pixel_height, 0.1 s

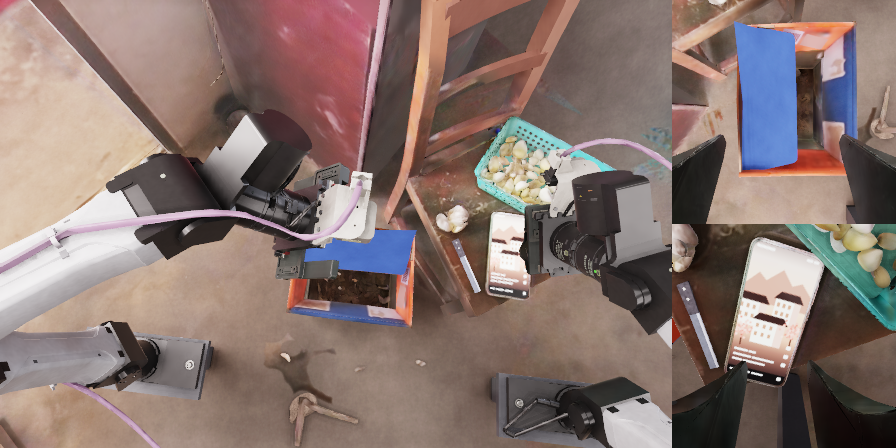R 293 634 142, -4 87 49, 99 -2 11, 44. L -30 547 138, 70 71 -8, -12 0 -99, 86. Camera 735, -4 96 28, 100 4 0

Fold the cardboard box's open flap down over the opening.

R552238126503504503541 L331239188500500500501
